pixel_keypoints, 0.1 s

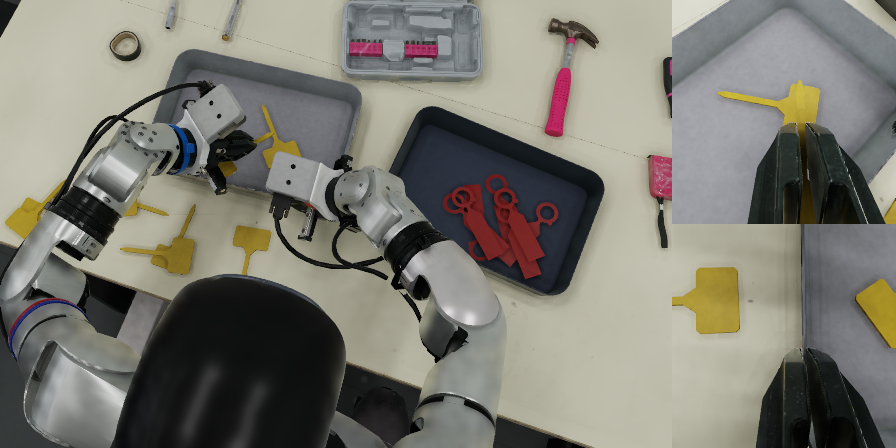R -55 -32 944, -59 1 80, 25 -95 20, 3. L -112 -103 931, 64 -14 75, 52 81 -29, 5. Camera 925, 0 -31 -95

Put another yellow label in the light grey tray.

R514459500456474500461454500 L343370521415362525406347523
